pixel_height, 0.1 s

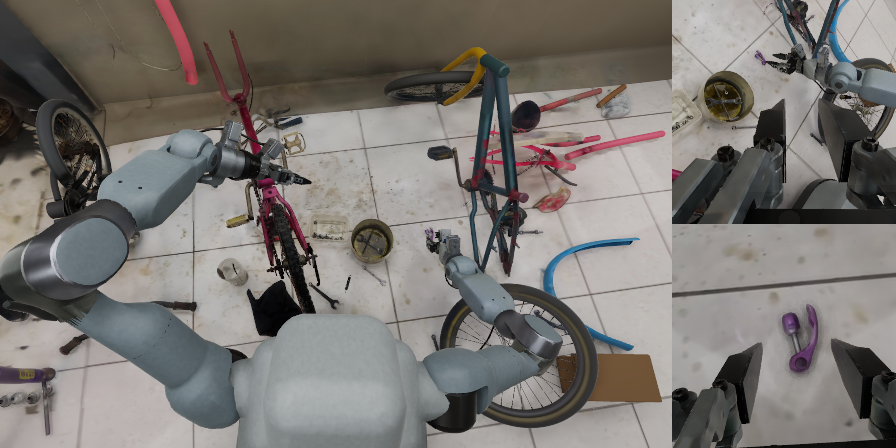R 402 1396 448, -6 77 63, 100 0 10, 48. L -78 842 426, 76 64 10, 57 -58 -58, 22. Camera 1463, 0 94 34, 100 0 0

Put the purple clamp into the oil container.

R434238060500499500501 L306181620500500500501
